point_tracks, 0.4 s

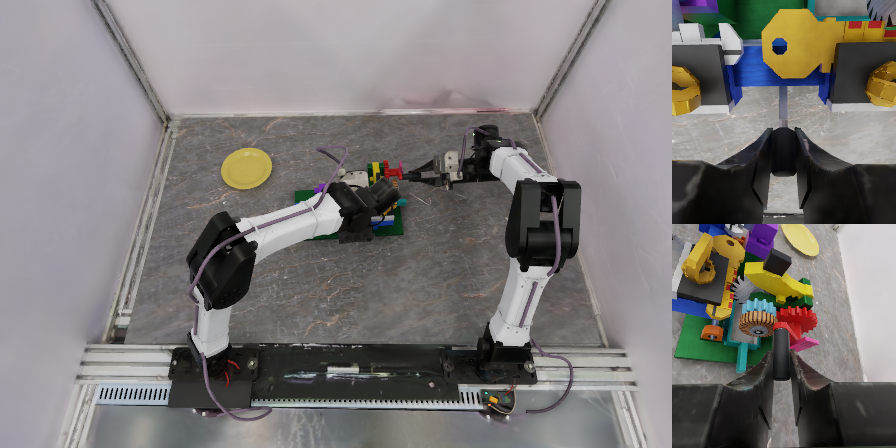R 191 -118 1000, -96 5 26, -6 -100 -2, 15. L 44 27 976, 2 1 100, 100 -6 -2, 20. Camera 962, -3 -48 -88
0: (465.0, 172.1, 0.968)
1: (414.2, 183.3, 1.000)
2: (413.5, 168.9, 0.999)
10: (355.4, 235.9, 0.856)
11: (362.5, 234.6, 0.976)
12: (346.0, 235.6, 0.977)

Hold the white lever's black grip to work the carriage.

0: (465.0, 172.0, 0.968)
1: (414.0, 180.1, 1.000)
2: (413.6, 171.9, 0.999)
10: (356.5, 252.3, 0.869)
11: (358.8, 244.5, 0.988)
12: (350.5, 244.9, 0.989)
